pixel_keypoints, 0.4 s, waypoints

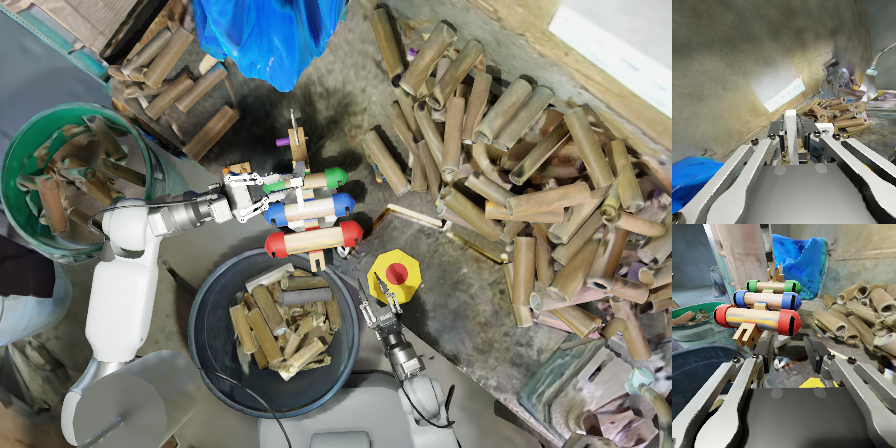R 80 137 1144, -37 -87 33, 93 -38 4, 44. L -78 -76 828, 96 -27 1, 26 93 26, 18. Camera 1321, 0 -8 -100

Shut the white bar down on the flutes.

R551650500522589500543576500 L420557560482533570477517561
